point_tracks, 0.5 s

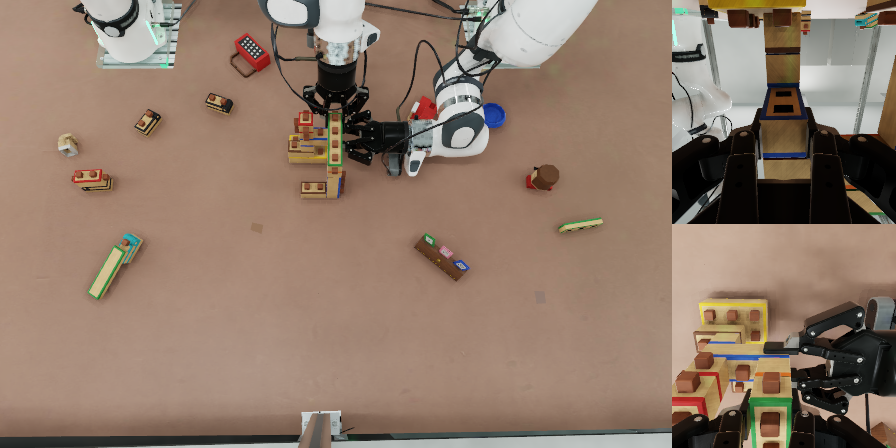R -2 -226 989, -3 53 85, 100 2 2, 32. L -5 -205 1054, -100 0 -2, 0 95 -32, 32. Camera 1050, 2 -32 -95
0: (336.6, 77.7, 0.887)
1: (323.2, 121.4, 0.988)
2: (346.8, 121.9, 0.989)
10: (384.7, 137.5, 1.057)
11: (334.0, 147.0, 1.046)
12: (333.9, 127.4, 1.063)

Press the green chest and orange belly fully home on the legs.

0: (334.3, 82.1, 0.914)
1: (328.3, 124.6, 1.015)
2: (337.1, 124.9, 1.015)
10: (383.7, 134.4, 1.038)
11: (332.1, 136.2, 1.027)
12: (332.1, 128.6, 1.034)
